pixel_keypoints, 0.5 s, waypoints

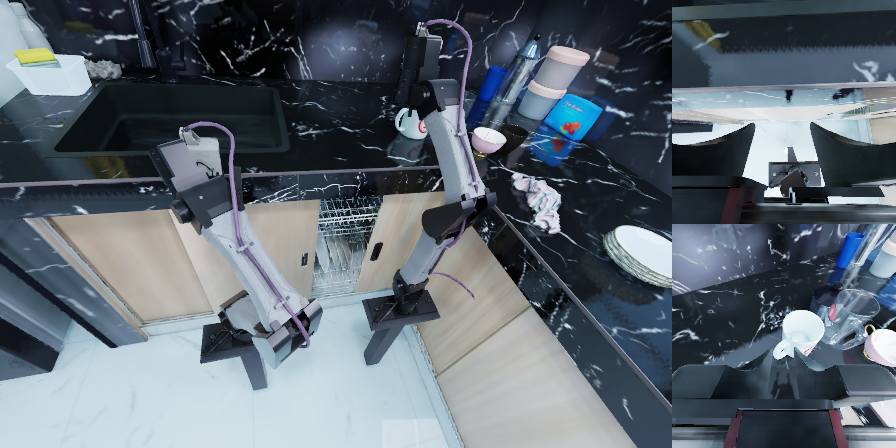R 205 -349 764, 24 -52 82, 96 26 -12, 34. L -284 -50 647, -24 -27 93, 97 -6 23, 87. Camera 416, 11 -68 -72

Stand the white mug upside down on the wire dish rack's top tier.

R574313572566308570581312571
